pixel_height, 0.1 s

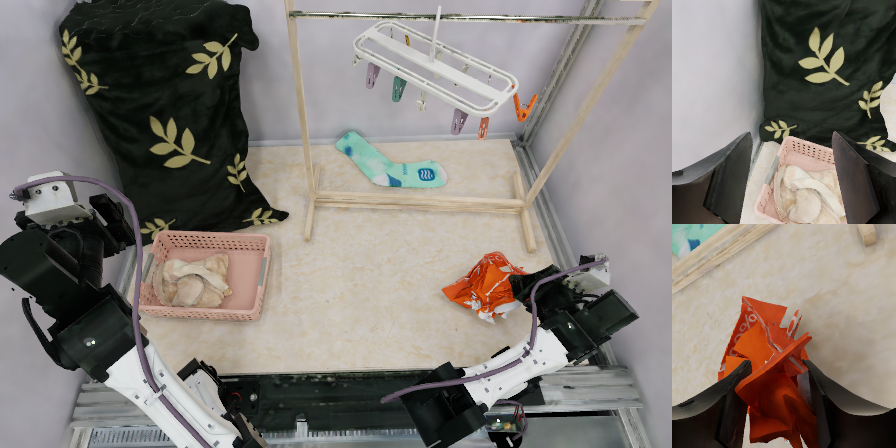R 385 792 382, 0 38 92, 83 51 -21, 40. L -393 504 372, -31 5 95, 95 3 31, 62. Camera 932, -2 83 56, 100 2 0

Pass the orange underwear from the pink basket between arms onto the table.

R532291103490510492460 L074220427504482499501
